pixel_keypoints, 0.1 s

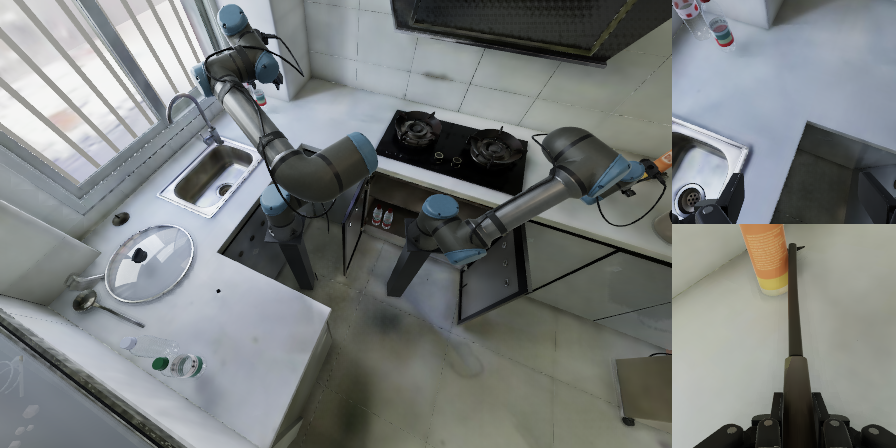R 1278 -171 1148, 70 7 71, 27 89 -36, 24. L -265 -524 980, 4 3 100, 100 5 -4, 87. Camera 977, -3 -52 -85

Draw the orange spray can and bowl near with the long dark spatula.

R780434498777440494780445502
